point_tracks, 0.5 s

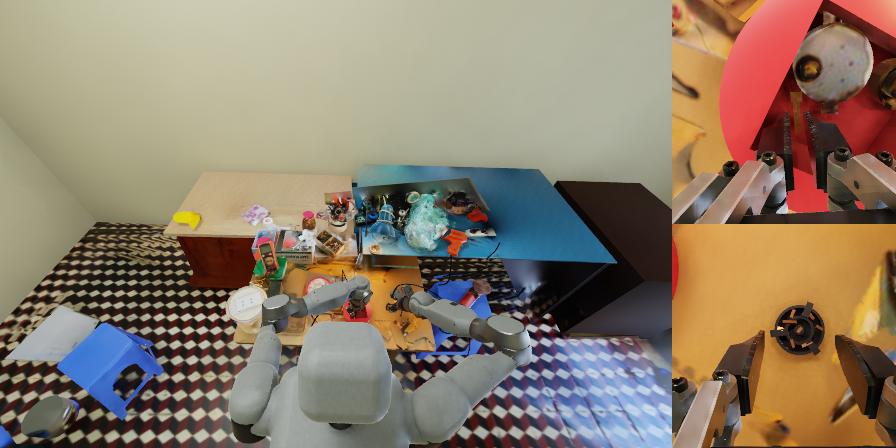R 284 426 1372, -21 35 91, 89 -33 33, 49. L 91 464 1339, -1 69 72, 81 -42 41, 9. Camera 1317, 1 -69 -72
0: (401.2, 305.0, 1.262)
1: (385.7, 309.5, 1.360)
2: (396.6, 303.7, 1.383)
10: (355.7, 305.1, 1.253)
11: (356.4, 314.7, 1.345)
12: (351.9, 317.9, 1.333)

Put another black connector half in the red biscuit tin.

0: (400.1, 305.8, 1.279)
1: (384.9, 310.4, 1.377)
2: (395.7, 304.7, 1.400)
10: (356.3, 300.7, 1.224)
11: (357.1, 310.8, 1.317)
12: (352.5, 314.1, 1.305)
